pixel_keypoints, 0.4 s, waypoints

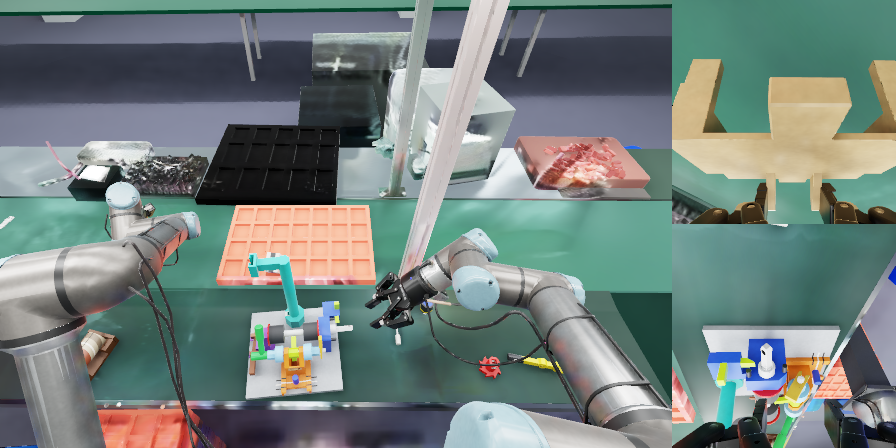R 90 222 878, -71 58 40, 15 68 -72, 50. L -677 0 1217, -38 24 89, -69 57 -45, 44. Camera 974, 0 -68 -73

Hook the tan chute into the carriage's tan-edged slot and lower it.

R562598462519617461524652466 L304510385315533408321525392
